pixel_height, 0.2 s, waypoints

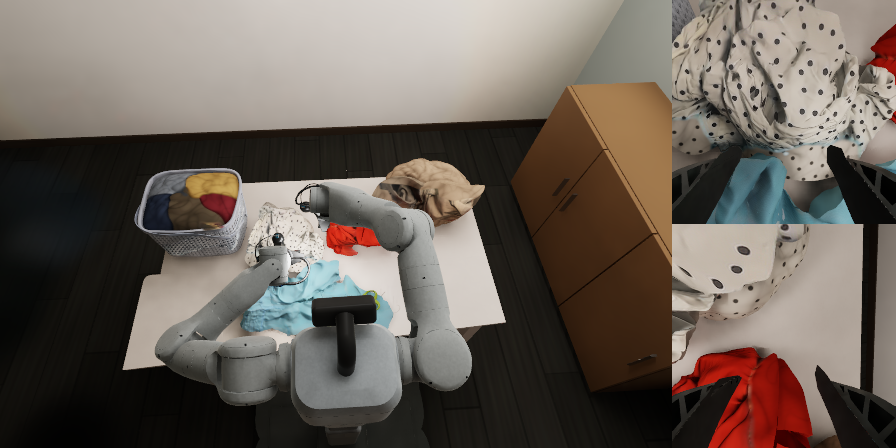R -51 1152 792, -7 90 43, 3 -43 90, 62. L -183 1164 632, -4 83 56, 100 0 6, 70. Camera 1309, 0 84 54, 100 0 0

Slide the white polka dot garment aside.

R324216144500501501499 L285255135502500499499
